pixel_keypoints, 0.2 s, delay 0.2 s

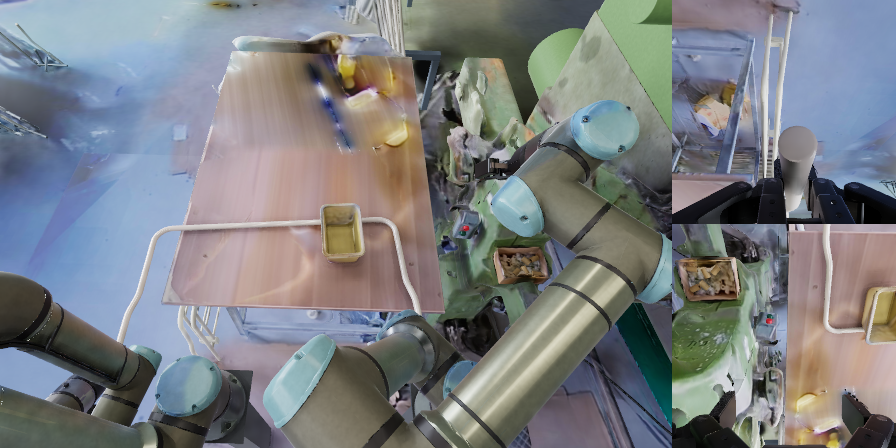R 340 -93 820, -1 9 100, -100 -4 -1, 88. L -550 323 1017, -3 -21 98, -100 1 -3, 18. Camera 1084, 2 -56 -83

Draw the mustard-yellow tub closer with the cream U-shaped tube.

L256736497279693498287693497
